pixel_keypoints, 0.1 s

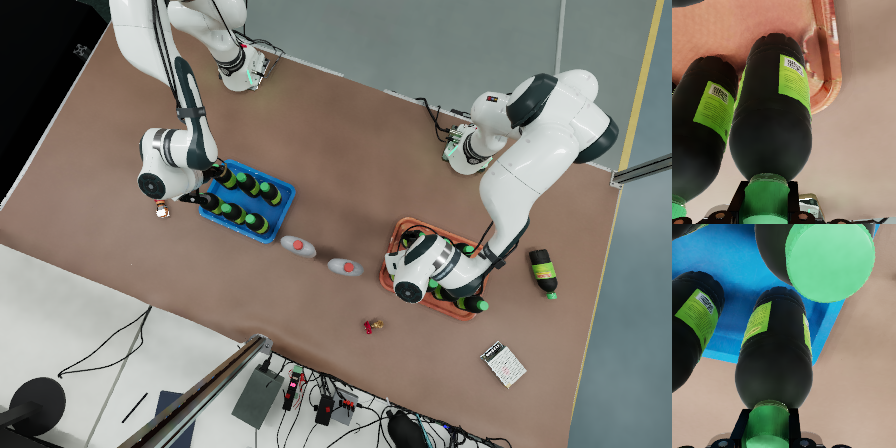R -432 -200 1055, 5 -30 95, -99 -12 2, 28. L 299 42 1023, 34 -36 87, -82 -57 8, 28. Camera 1193, 1 -17 -99

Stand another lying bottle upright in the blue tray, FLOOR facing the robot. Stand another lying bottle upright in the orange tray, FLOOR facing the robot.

R365422502385416501380414501 L582540499583515498588520500
